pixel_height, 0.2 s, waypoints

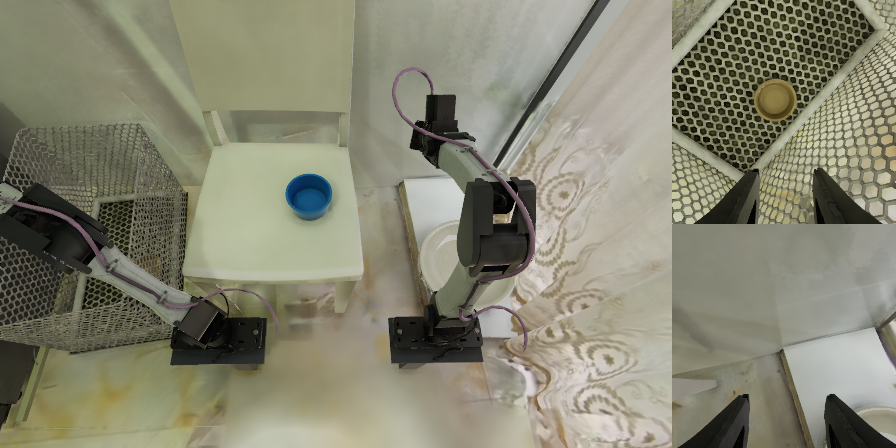R 253 750 643, 15 68 71, 98 -1 -21, 38. L -660 864 422, -6 95 29, 60 -20 77, 27. Camera 1232, 1 89 46, 100 -2 0

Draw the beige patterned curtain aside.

R460129469517524490499 L053214456498503497501
